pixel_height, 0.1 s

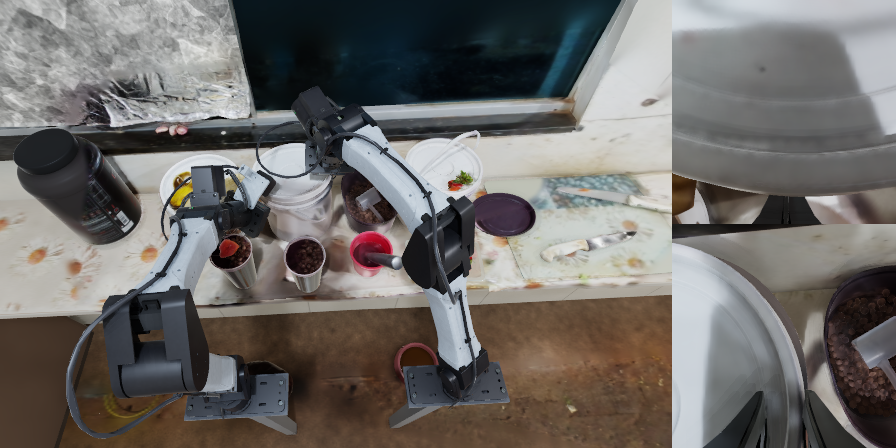R -25 629 561, -9 87 48, 100 8 4, 20. L -171 692 483, 40 69 60, 82 1 -57, 0. Camera 836, -1 84 54, 100 1 0

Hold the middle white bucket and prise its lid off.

R327163215504501502480
